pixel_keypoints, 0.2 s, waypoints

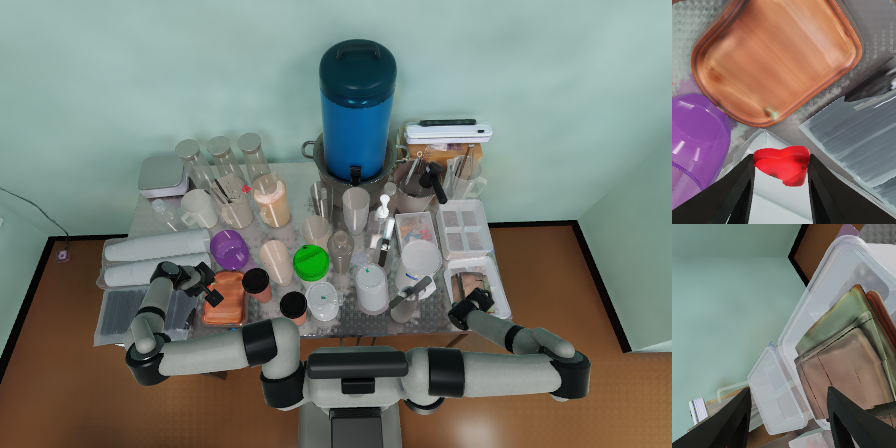R 467 235 1170, 65 -19 73, -39 74 55, 47. L -441 206 1238, -4 38 92, -69 66 -30, 33. Camera 1353, -2 -49 -87

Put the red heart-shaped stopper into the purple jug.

R631631500654599498639621502 L359567502366589503376574501
